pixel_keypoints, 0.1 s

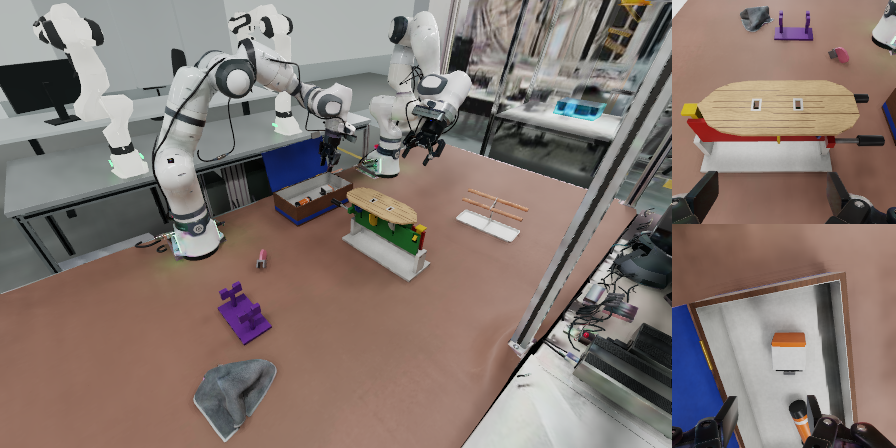R -46 -260 1408, -23 84 50, 53 54 -65, 59. L 282 -229 1130, -51 86 3, -68 -42 60, 85. Camera 775, 0 -82 -58

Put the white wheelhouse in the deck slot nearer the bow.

R499392523489425521498436513 L594365499567402496589413502
